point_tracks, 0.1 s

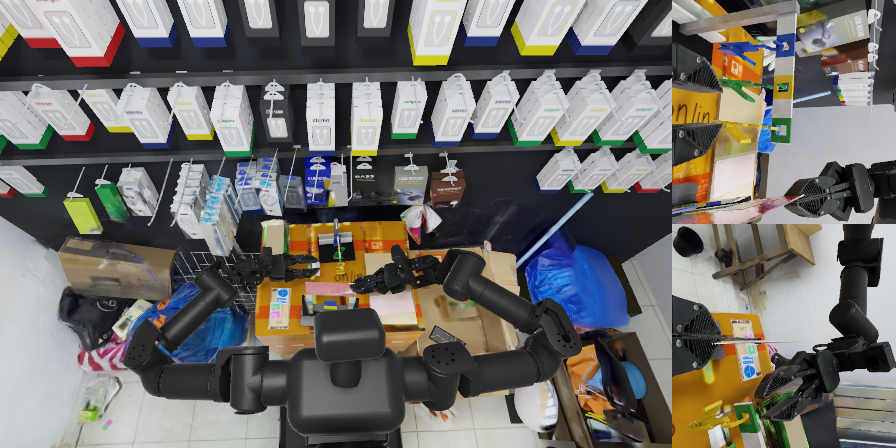R 59 194 1120, -89 28 35, 4 -73 68, 2. L -71 141 1209, 95 -3 32, 19 86 -47, 30. Camera 1275, 0 -48 -88
0: (390.8, 277.0, 1.078)
1: (354.7, 288.7, 1.113)
2: (354.7, 282.8, 1.128)
10: (280.0, 267.9, 1.171)
11: (316.4, 272.3, 1.197)
12: (314.1, 258.8, 1.221)

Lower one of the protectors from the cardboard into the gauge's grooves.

0: (390.2, 278.0, 1.083)
1: (354.2, 289.3, 1.118)
2: (354.2, 284.0, 1.132)
10: (280.0, 267.9, 1.171)
11: (316.4, 272.4, 1.197)
12: (314.0, 258.6, 1.221)
